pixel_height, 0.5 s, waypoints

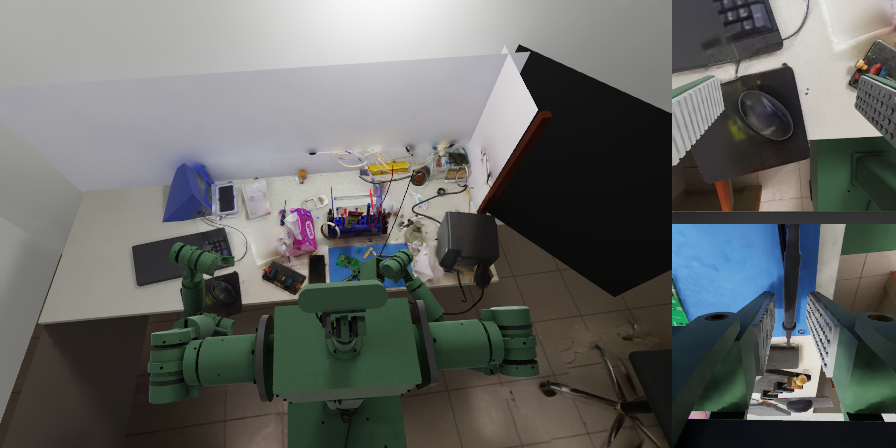R 15 1373 511, -57 82 2, -4 0 -100, 23. L -454 1197 529, -1 95 31, 100 -1 4, 85. Camera 1395, -2 86 50, 100 2 0

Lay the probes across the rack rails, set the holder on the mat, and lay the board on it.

R346285023500500500488
